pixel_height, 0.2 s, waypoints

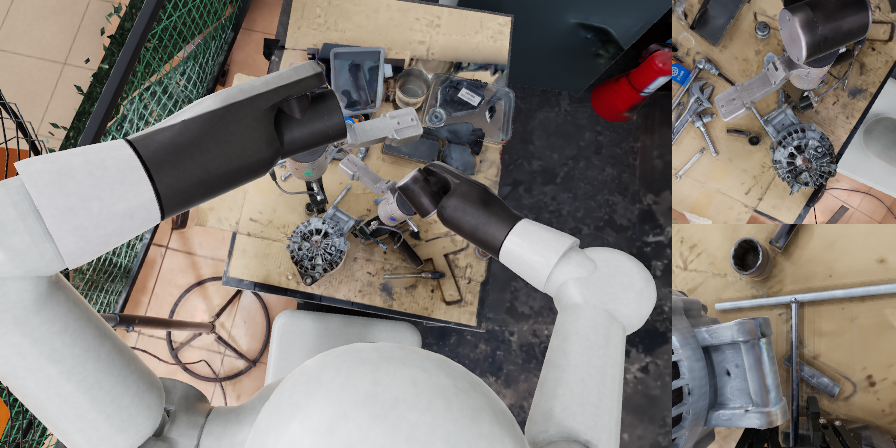R 59 1064 224, -40 92 -6, 66 33 68, 22. L -37 736 221, 0 100 0, 34 0 -94, 49. Camera 1103, 0 98 22, 100 0 0

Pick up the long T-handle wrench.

R359230031500500500499 L313190367500500500499
